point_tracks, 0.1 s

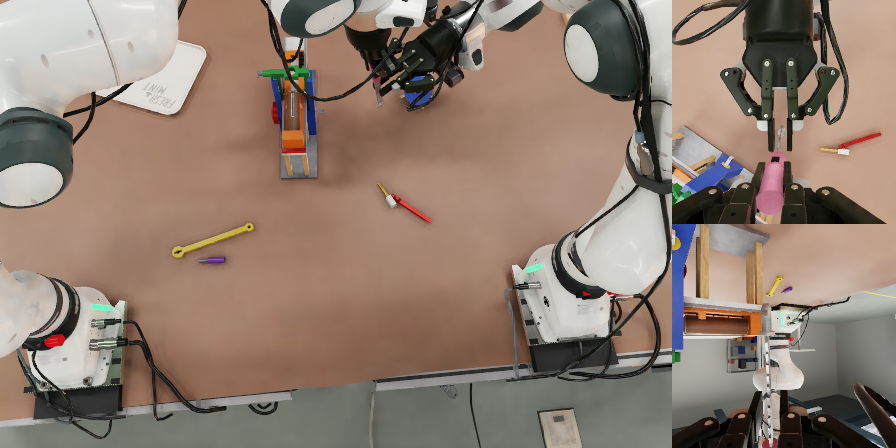R 92 -276 985, -80 60 -1, 58 77 -28, 19. L 71 -290 910, 15 22 96, 57 78 -26, 19. Camera 1088, -1 -33 -94
0: (429.4, 51.0, 0.986)
1: (376.0, 80.0, 0.990)
2: (387.6, 93.2, 0.979)
10: (368.7, 29.2, 0.794)
11: (380.6, 75.2, 0.905)
12: (368.3, 60.8, 0.915)

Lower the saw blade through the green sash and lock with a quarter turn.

0: (440.0, 42.6, 0.985)
1: (386.7, 71.8, 0.989)
2: (398.2, 84.7, 0.979)
10: (354.7, 7.9, 0.780)
11: (364.1, 54.5, 0.893)
12: (357.1, 47.4, 0.899)
